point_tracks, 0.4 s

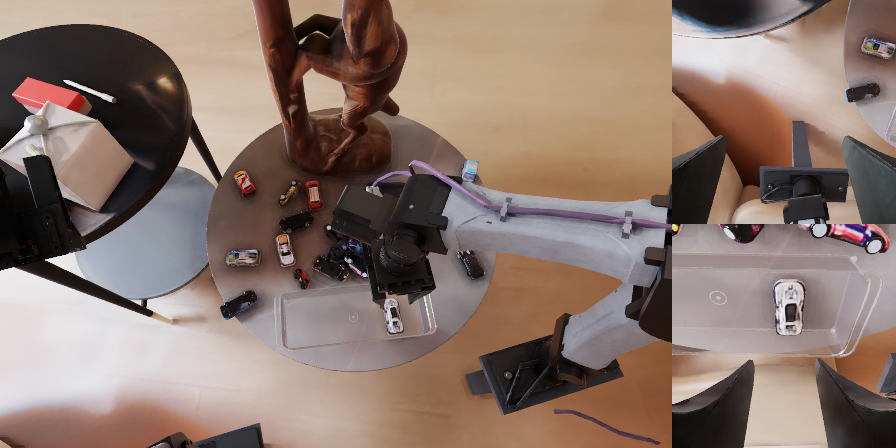R 97 121 660, -1 42 91, 99 -13 7, 46. L -341 28 451, -15 -5 99, 96 -24 13, 87. Camera 738, 0 -43 -90
0: (407.6, 275.0, 0.551)
1: (375.3, 299.6, 0.657)
2: (414.1, 293.9, 0.662)
10: (-50.9, 264.8, 0.332)
11: (84.3, 237.1, 0.458)
12: (-15.9, 260.9, 0.444)

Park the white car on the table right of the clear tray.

0: (406.6, 281.4, 0.562)
1: (376.8, 305.9, 0.669)
2: (415.0, 300.8, 0.672)
10: (-51.0, 264.8, 0.332)
11: (84.3, 237.0, 0.458)
12: (-15.9, 260.8, 0.444)
